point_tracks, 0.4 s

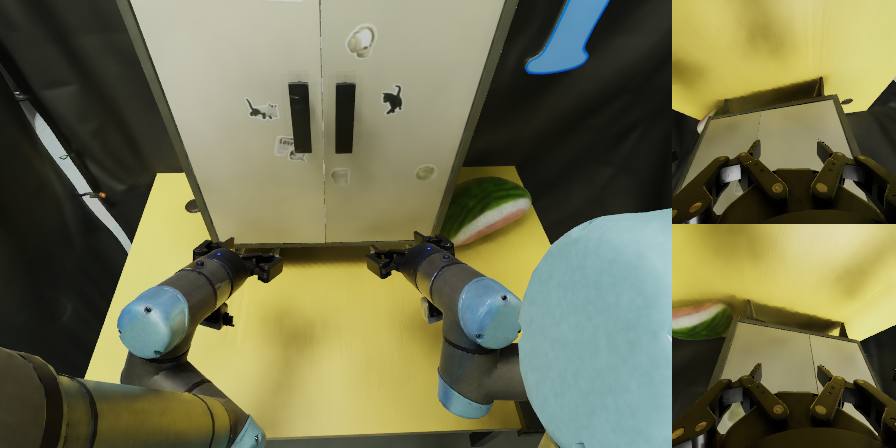R 112 37 775, -27 -25 93, -95 25 -21, 88. L -156 44 770, 21 -26 94, -96 -21 16, 88. Camera 932, 1 -62 -78
0: (423.1, 264.3, 0.664)
1: (419.0, 235.8, 0.786)
2: (368.0, 250.2, 0.764)
10: (225.3, 269.9, 0.657)
11: (229.1, 240.9, 0.778)
12: (281.3, 253.4, 0.761)

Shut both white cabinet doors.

done
